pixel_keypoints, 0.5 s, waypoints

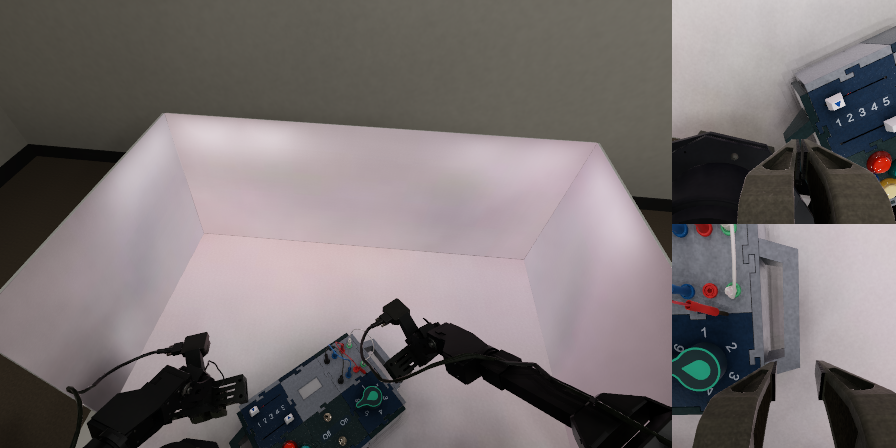R 154 305 780, -16 52 84, 81 -42 41, 27. L -224 361 677, 7 61 79, 97 -22 9, 0. Camera 927, 2 -68 -74

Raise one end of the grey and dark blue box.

R582687515556710516569695512 L366758534393787515380794512
